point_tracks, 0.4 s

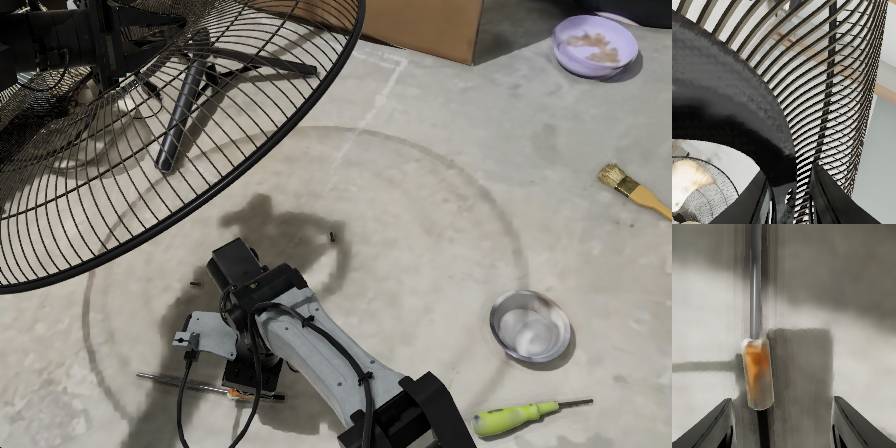R -120 204 867, -26 54 80, 15 -80 58, 48. L -178 -211 689, 87 -21 43, 0 -90 -44, 20. Camera 879, 0 -57 -82
0: (263.1, 338.7, 0.771)
1: (242.9, 396.5, 0.847)
2: (254.4, 350.1, 0.887)
10: (56.0, 40.5, 0.637)
11: (171.1, 11.7, 0.680)
12: (175.3, 49.4, 0.698)

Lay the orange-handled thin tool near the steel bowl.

0: (257.1, 354.7, 0.777)
1: (236.6, 409.5, 0.854)
2: (250.1, 363.9, 0.893)
10: (56.1, 40.5, 0.637)
11: (172.3, 21.3, 0.685)
12: (174.3, 40.2, 0.694)
